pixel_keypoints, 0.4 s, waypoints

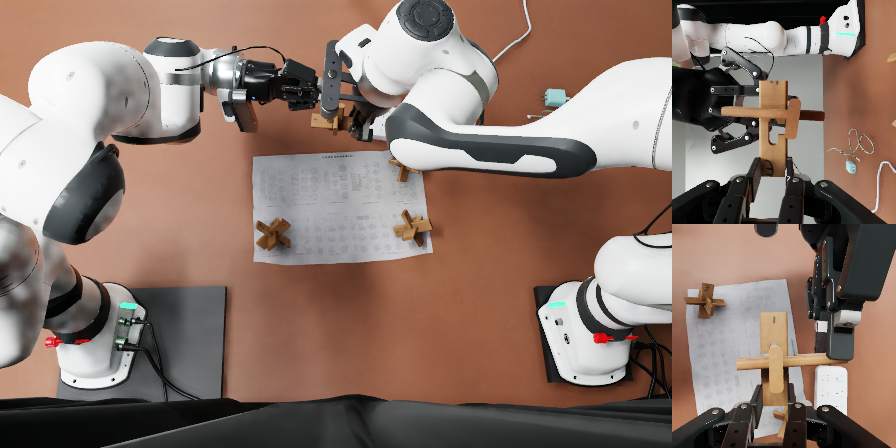R 36 -194 916, -21 17 96, 8 -98 19, 27. L -8 -253 924, 99 16 -5, -1 32 95, 27. Camera 1102, 1 -33 -94

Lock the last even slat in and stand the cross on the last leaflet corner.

R537316503518358507519342500 L435292502495309488495300515
